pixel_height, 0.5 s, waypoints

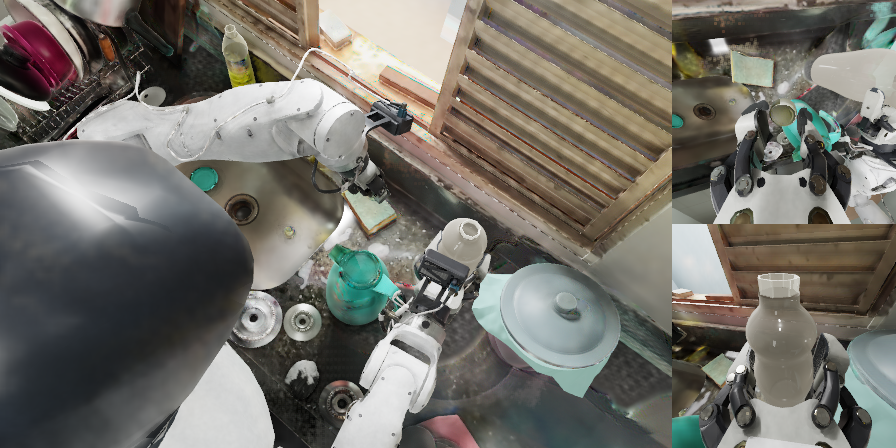R 214 832 322, 48 -4 87, 88 0 -48, 79. L 65 831 426, 35 94 4, 67 -22 -71, 36. Camera 1179, 0 92 40, 100 0 0

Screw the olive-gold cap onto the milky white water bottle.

R463246346500500500460 L434194445509503510464
